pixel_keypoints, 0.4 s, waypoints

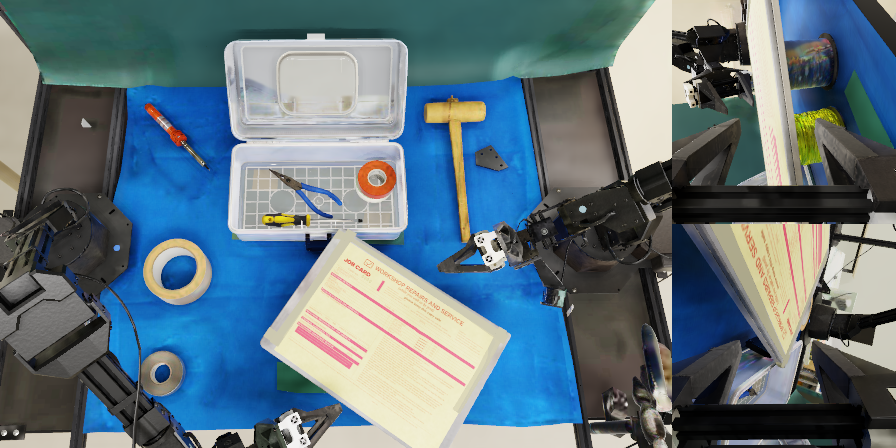R 181 71 897, -88 40 26, -32 -10 -94, 52. L -9 290 845, 88 -31 37, -23 41 88, 51. Camera 1001, 1 -33 -94

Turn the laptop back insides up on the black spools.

R691544469620574486610569483 L372710483449722471459725459
